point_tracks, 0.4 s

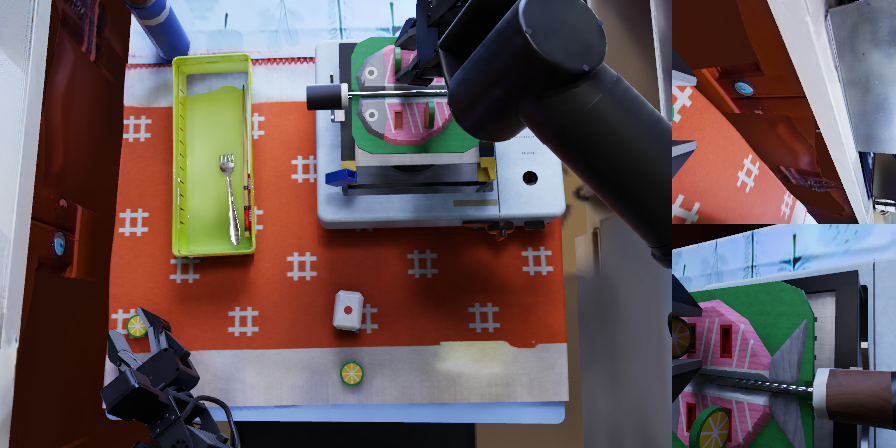R 89 -200 690, -31 7 95, 1 100 -7, 33. L -287 147 803, -58 -63 52, 77 -63 9, 42. Camera 843, -2 -19 -98
0: (460.3, 18.6, 0.576)
1: (408.7, 38.3, 0.692)
2: (409.8, 80.8, 0.688)
10: (168.8, 395.2, 0.741)
11: (150.4, 314.0, 0.806)
12: (114.9, 342.4, 0.800)

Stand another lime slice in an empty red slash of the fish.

0: (460.2, 21.1, 0.580)
1: (409.3, 53.2, 0.694)
2: (409.6, 69.3, 0.693)
10: (172.5, 393.9, 0.753)
11: (154.2, 314.0, 0.818)
12: (118.7, 342.5, 0.812)
